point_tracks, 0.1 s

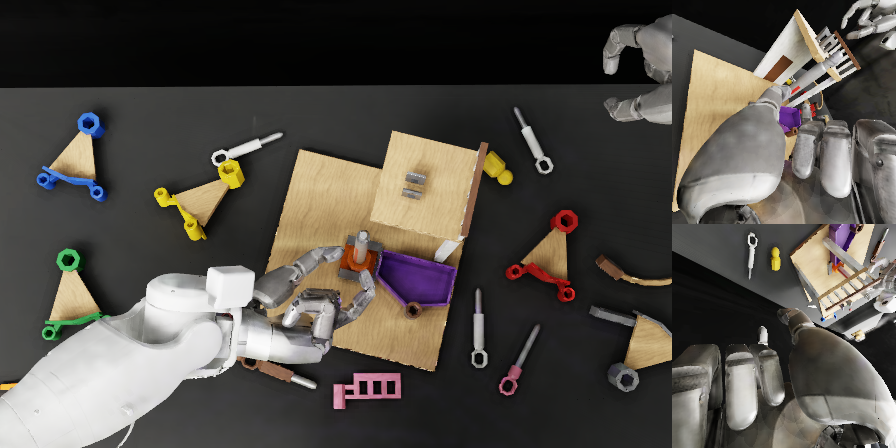R 308 -153 828, -26 17 95, -8 98 -20, 30, tips -50 -75 196, -46 -113 196, -26 -77 96, -8 -80 90, 10 -86 79. L 17 49 903, 66 -74 13, 75 65 -11, 30, tips -48 76 194, -46 114 194, -25 79 99, -6 81 93, 14 87 84. Camera 1030, 0 -20 -98
0: (691.1, 42.1, 0.714)
1: (614.0, 64.8, 0.833)
2: (613.9, 107.4, 0.823)
3: (-0.050, -0.075, 0.196)
4: (-0.046, -0.113, 0.196)
5: (-0.026, -0.077, 0.096)
6: (-0.008, -0.080, 0.090)
7: (0.010, -0.086, 0.079)
10: (283.6, 340.2, 0.888)
11: (365.7, 278.5, 0.901)
12: (334.9, 251.4, 0.906)
13: (-0.048, 0.076, 0.194)
14: (-0.046, 0.114, 0.194)
15: (-0.025, 0.079, 0.099)
16: (-0.006, 0.081, 0.093)
17: (0.014, 0.087, 0.084)

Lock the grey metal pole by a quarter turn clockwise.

0: (691.0, 42.2, 0.714)
1: (613.8, 64.1, 0.833)
2: (613.8, 108.2, 0.823)
4: (-0.046, -0.112, 0.196)
10: (279.2, 344.5, 0.883)
11: (362.4, 282.8, 0.895)
12: (329.8, 254.3, 0.901)
14: (-0.046, 0.113, 0.194)
